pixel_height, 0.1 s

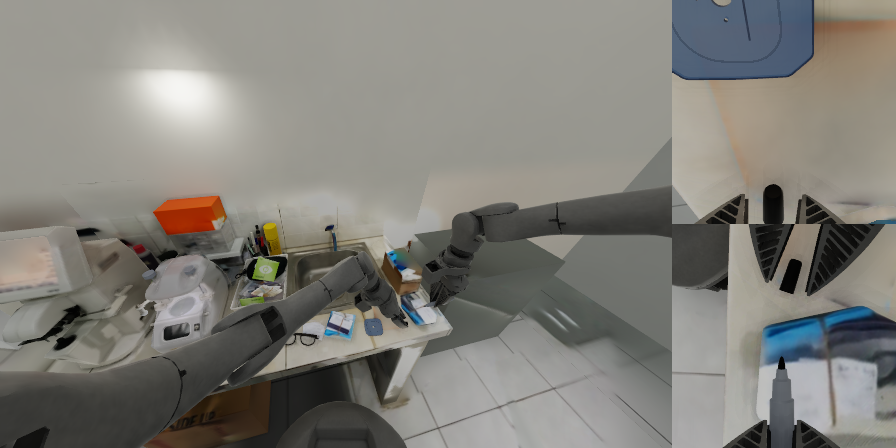R 357 601 412, 0 100 1, -26 -1 97, 12. L 255 691 394, 58 82 -3, 5 0 100, 27. Base. Camera 712, 0 54 84, 100 0 0

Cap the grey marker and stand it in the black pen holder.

R435302111500500500488 L403321019500500500499
